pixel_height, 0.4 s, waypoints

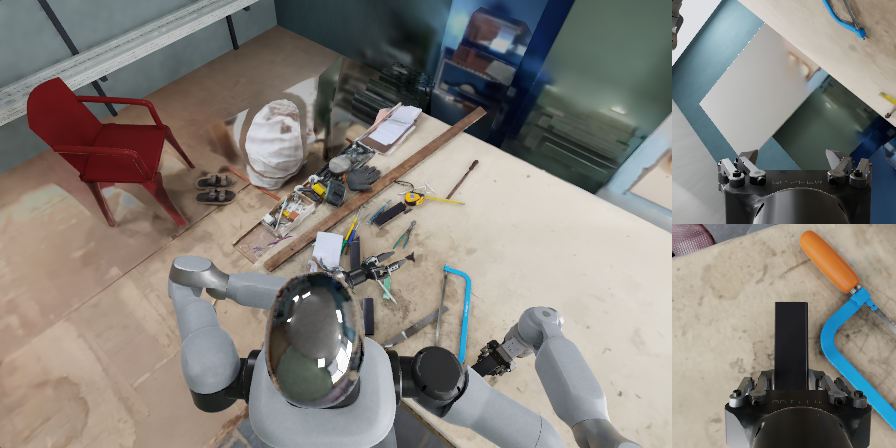R 454 1172 254, -19 98 -11, -50 0 87, 42. L 188 964 534, 90 -7 42, -27 67 69, 84. Camera 1220, -1 83 56, 100 1 0

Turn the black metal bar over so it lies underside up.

R481369025500500500458 L399257255500500500501
